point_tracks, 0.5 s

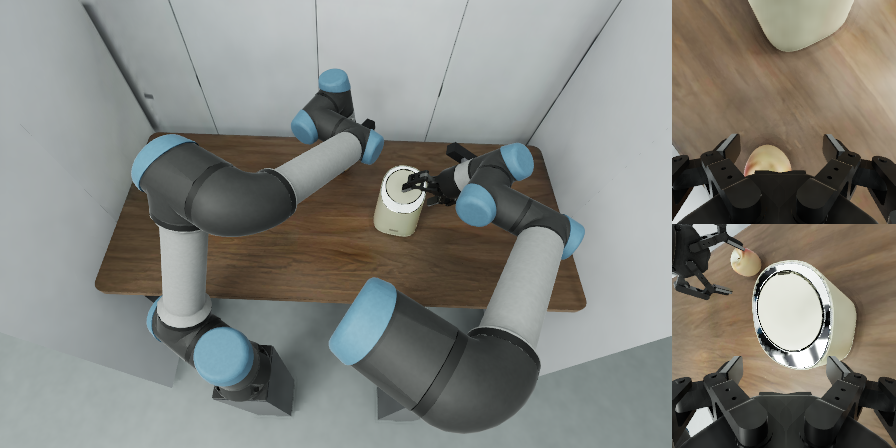R 215 -76 998, -53 18 83, 82 36 45, 85. L 44 -195 1164, 17 55 82, -62 70 -34, 85. Camera 1010, 1 -50 -87
0: (452.9, 183.2, 0.899)
1: (402.6, 187.4, 0.975)
2: (431.2, 202.9, 1.022)
10: (344.3, 131.8, 1.066)
11: (339.8, 172.1, 1.146)
12: (360.6, 150.1, 1.182)

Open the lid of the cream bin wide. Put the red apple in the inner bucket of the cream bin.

0: (418.2, 174.4, 0.902)
1: (373.3, 178.6, 0.988)
2: (405.3, 192.0, 1.029)
10: (342.4, 114.7, 1.070)
11: (329.4, 150.7, 1.160)
12: (353.3, 136.6, 1.189)
